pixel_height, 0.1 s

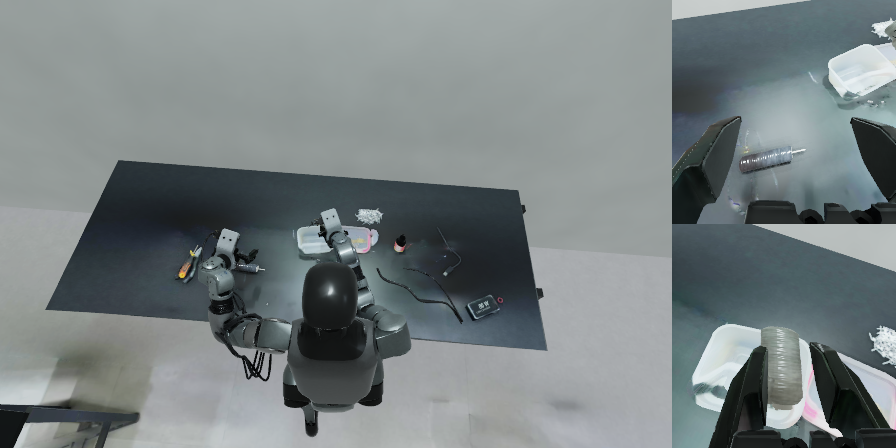R -13 1074 594, -30 59 75, 93 1 36, 28. L -266 1007 482, 32 60 73, 93 -4 -38, 82. Camera 1197, 1 87 49, 100 -2 0

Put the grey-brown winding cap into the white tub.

R322235070486497493472 L244247190500500500501
